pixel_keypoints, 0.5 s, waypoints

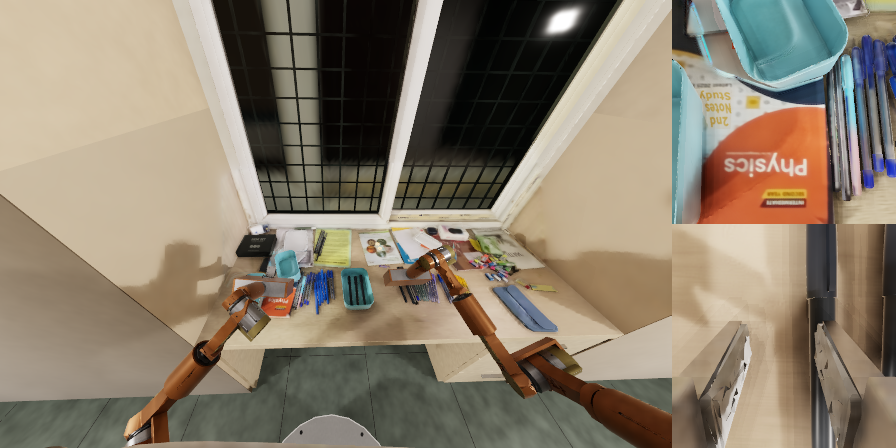R 267 259 815, -3 51 86, 100 -3 6, 22. L -214 205 679, 1 16 99, 100 7 -2, 84. Base. Camera 737, 1 -78 -63

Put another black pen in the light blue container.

R578572467560584471573584472 L428593500455586500427583500 B500500500
